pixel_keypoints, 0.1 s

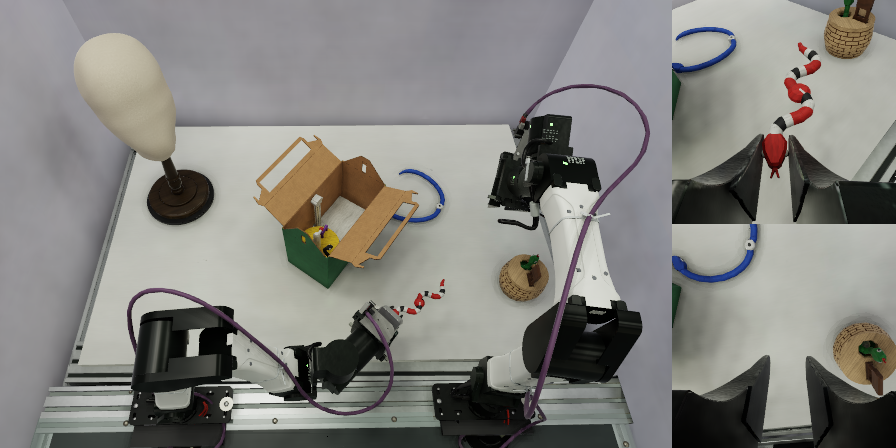R 336 -45 882, 3 -3 100, 97 22 -3, 30. L 116 179 858, 70 -58 43, 71 62 -32, 21. Camera 952, 1 -53 -85

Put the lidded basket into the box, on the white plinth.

R704490487663489489691495490 L529694511572637520558621516
